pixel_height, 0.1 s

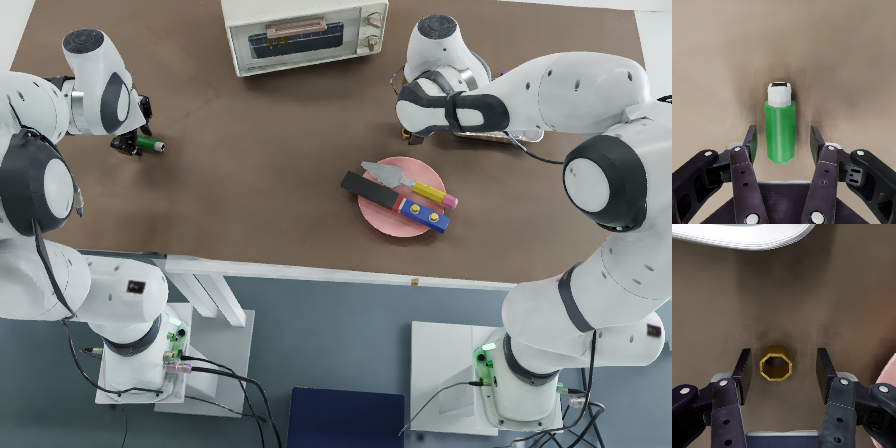R 200 1093 690, 2 100 1, 0 1 -100, 52. L -426 1092 654, -2 100 1, -28 0 -96, 52. Camera 1111, 2 92 38, 100 -2 0

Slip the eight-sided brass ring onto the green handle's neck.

R408132006500501502501 L143143014500500499501
